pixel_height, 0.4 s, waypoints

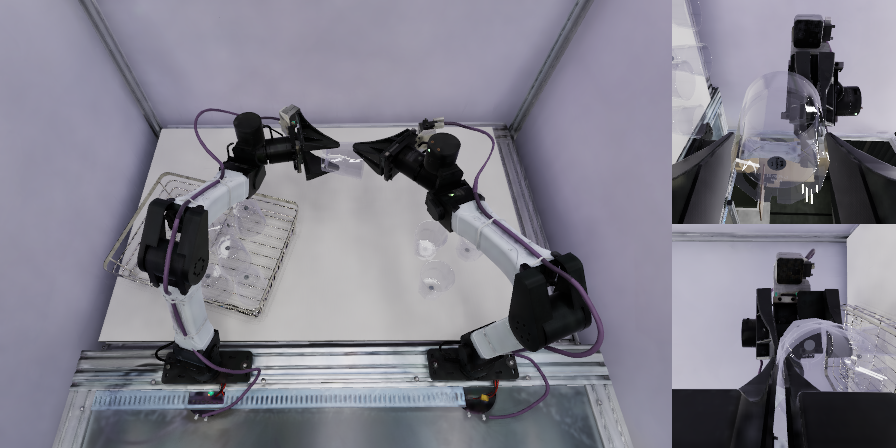R 48 634 566, -71 7 70, 7 100 -4, 6. L -11 671 576, 98 2 20, 2 -100 2, 70. Camera 960, -1 86 51, 100 1 0

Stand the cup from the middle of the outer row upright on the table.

R360147324500500500494 L334156289500501500465
